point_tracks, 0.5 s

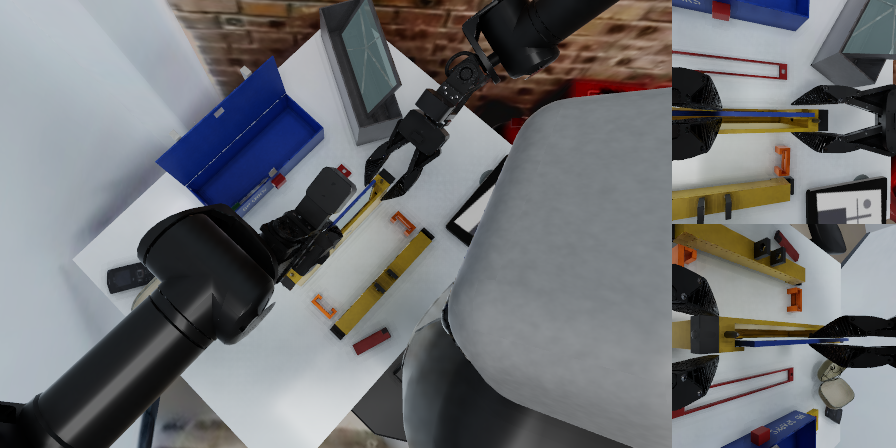R 78 -67 804, -57 70 43, -73 -67 13, 37. L -9 5 734, 32 -16 93, 73 67 -14, 5. Camera 854, 0 -19 -98
0: (417.4, 140.0, 0.752)
1: (387.7, 199.0, 0.800)
2: (365.7, 179.3, 0.808)
10: (304.0, 239.8, 0.622)
11: (336.1, 231.6, 0.733)
12: (325.8, 222.0, 0.736)

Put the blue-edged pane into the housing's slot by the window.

0: (417.3, 140.0, 0.752)
1: (387.6, 198.9, 0.800)
2: (365.7, 179.3, 0.808)
10: (304.2, 240.7, 0.630)
11: (334.9, 231.6, 0.740)
12: (326.7, 224.0, 0.743)
